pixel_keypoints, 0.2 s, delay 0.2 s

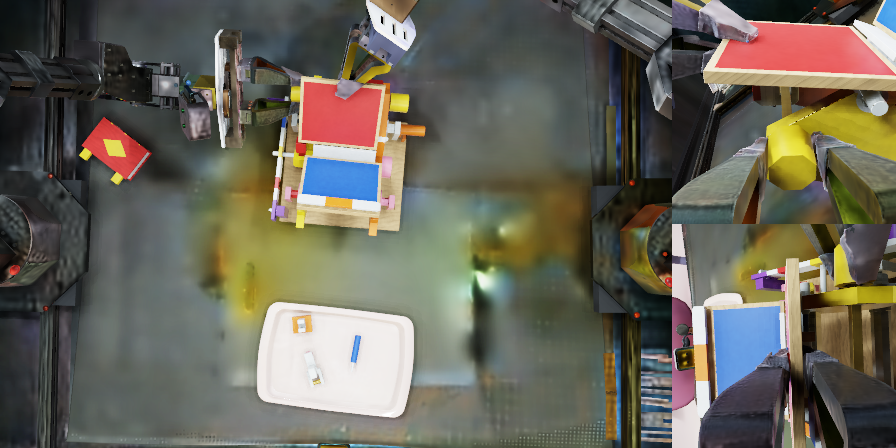R 9 -168 691, -57 62 54, 7 -62 78, 6. L -45 -173 742, 100 9 -1, -7 83 55, 21. Camera 846, -1 -4 -100

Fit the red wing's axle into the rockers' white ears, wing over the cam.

R574179502511304504512294497 L377294500466317492467295508
